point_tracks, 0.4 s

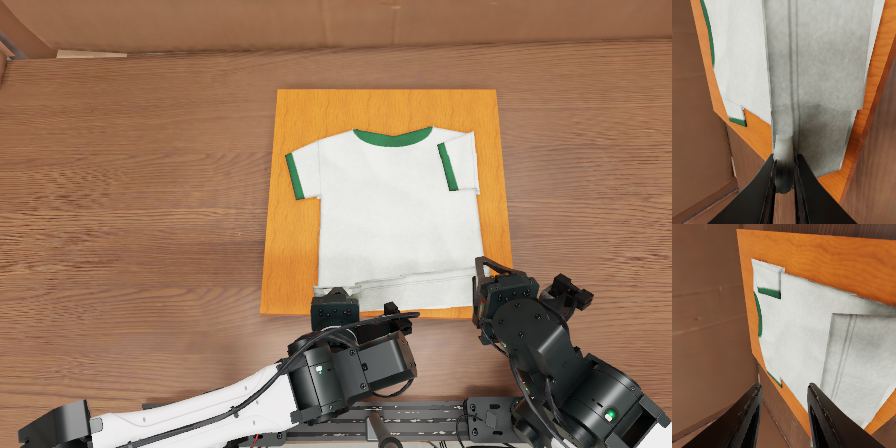R 210 69 697, -18 -57 80, 6 80 59, 33. L 2 112 741, 2 -46 89, 4 89 46, 11. Camera 888, -4 -33 -94
0: (521.9, 334.8, 0.601)
1: (483.3, 258.0, 0.681)
2: (479.0, 285.3, 0.712)
10: (335.6, 350.7, 0.634)
11: (337.4, 305.0, 0.748)
12: (336.7, 288.3, 0.734)

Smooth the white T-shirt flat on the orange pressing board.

0: (521.4, 285.0, 0.572)
1: (484.6, 222.0, 0.668)
2: (484.6, 255.3, 0.692)
10: (335.6, 350.6, 0.635)
11: (337.3, 302.0, 0.746)
12: (336.8, 291.3, 0.737)
